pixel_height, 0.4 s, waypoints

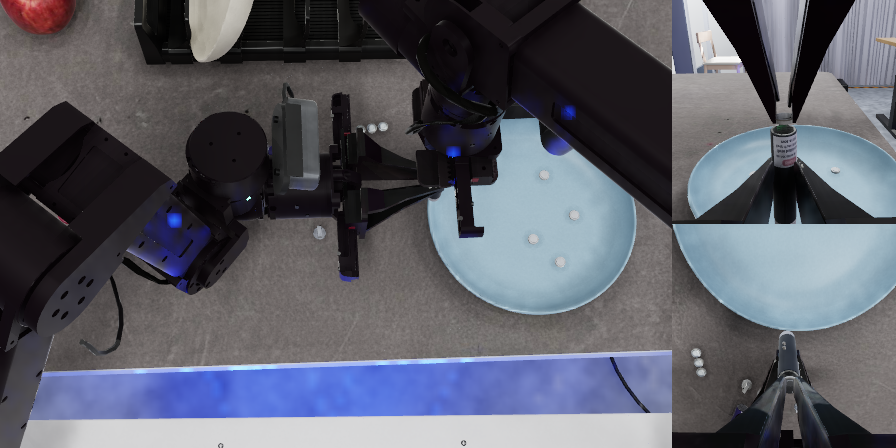R 103 713 276, 0 100 -1, 4 -1 -100, 7. L 99 755 276, 100 0 4, 4 0 -100, 12. Camera 845, 2 95 30, 100 -2 0

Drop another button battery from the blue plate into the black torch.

R442165130500500500498 L430183089500500500488
